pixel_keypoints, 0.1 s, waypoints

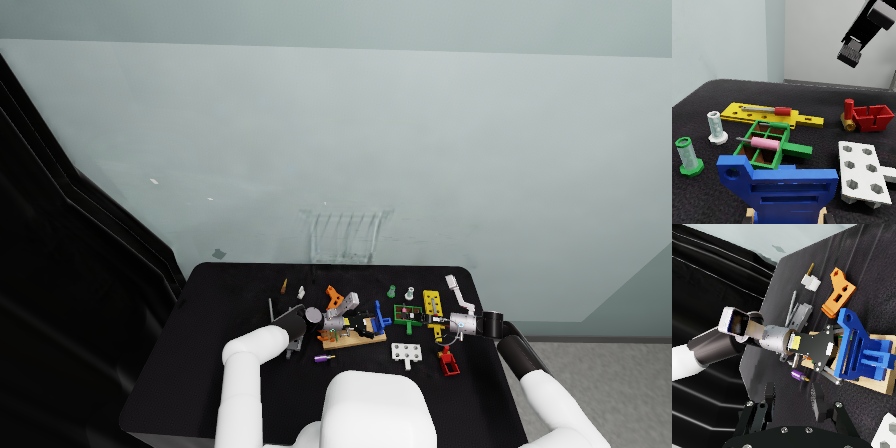R 234 304 1101, -91 -2 42, 38 36 85, 33. L 137 374 1242, 90 17 41, 19 70 -69, 67. Camera 1197, 3 -70 -71

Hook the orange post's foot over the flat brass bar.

R608646500569636504572638496 L501644484533663493524628498
